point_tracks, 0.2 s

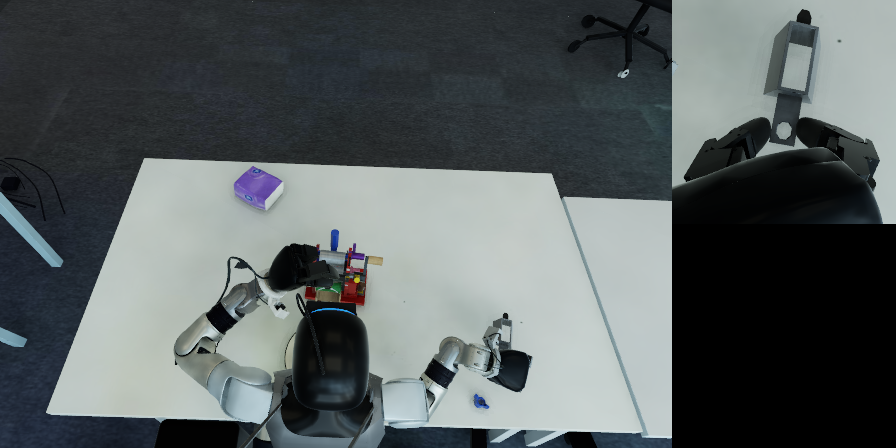R 402 322 996, 16 12 98, 99 2 -17, 22, tips -14 70 128, -14 100 126, -50 43 60. L -8 110 847, 93 12 34, 35 -44 -83, 27, tips 7 65 124, 9 99 131, 45 40 55. Camera 1053, 3 -56 -83
0: (515.8, 368.6, 0.878)
1: (493.7, 356.7, 0.999)
2: (511.8, 358.0, 0.992)
3: (-0.014, 0.070, 0.128)
4: (-0.014, 0.100, 0.126)
5: (-0.050, 0.043, 0.060)
10: (274.6, 272.8, 0.806)
11: (336.2, 273.7, 0.827)
12: (328.3, 281.2, 0.866)
13: (0.007, 0.065, 0.124)
14: (0.009, 0.099, 0.131)
15: (0.045, 0.040, 0.055)

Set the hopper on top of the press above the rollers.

0: (511.9, 366.4, 0.878)
1: (492.6, 354.2, 0.998)
2: (501.0, 352.9, 0.996)
10: (274.6, 273.0, 0.806)
11: (335.9, 274.1, 0.829)
12: (328.5, 281.2, 0.865)
13: (0.007, 0.064, 0.124)
14: (0.009, 0.100, 0.131)
